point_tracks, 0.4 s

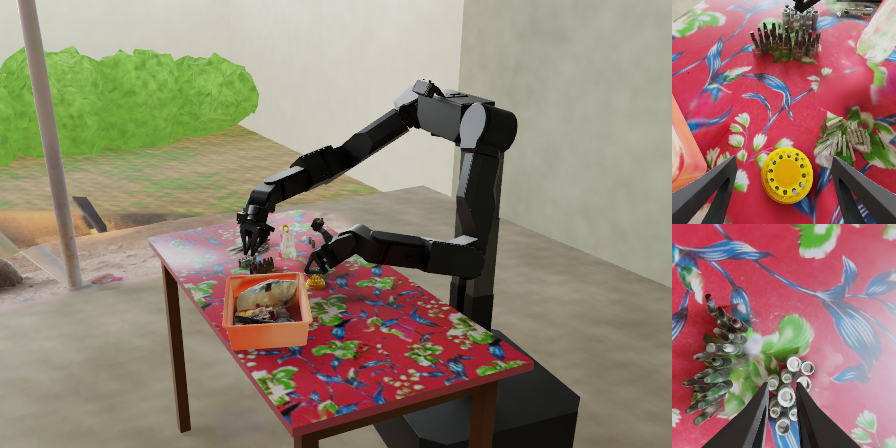R -263 85 1956, -22 96 -16, -91 -14 39, 21. L -58 118 1812, -66 48 58, 50 -29 82, 73. Camera 795, 0 -94 -34
0: (258.9, 214.1, 1.975)
1: (255.2, 253.1, 1.948)
2: (243.8, 250.9, 1.964)
10: (343.7, 246.1, 1.743)
11: (323.8, 260.3, 1.850)
12: (306.5, 271.6, 1.774)

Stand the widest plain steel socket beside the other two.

0: (258.9, 214.8, 1.978)
1: (255.3, 253.7, 1.950)
2: (243.6, 251.5, 1.967)
10: (343.8, 247.2, 1.746)
11: (324.6, 261.6, 1.853)
12: (307.0, 273.2, 1.777)
